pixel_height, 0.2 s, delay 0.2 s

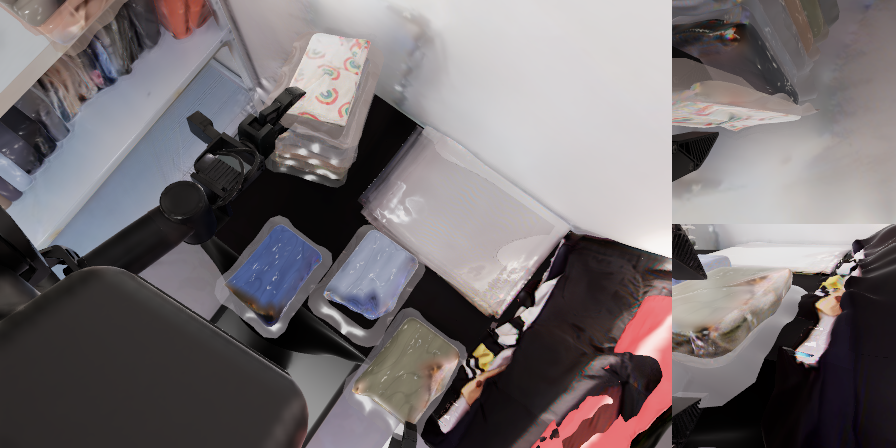R 162 1005 -299, 28 53 80, -18 85 -50, 94. L -82 797 415, 56 29 77, 11 -95 28, 34. Camera 1044, 0 98 18, 100 0 0

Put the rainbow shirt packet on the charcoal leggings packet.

R405425038500500500501 L300104230485503519529
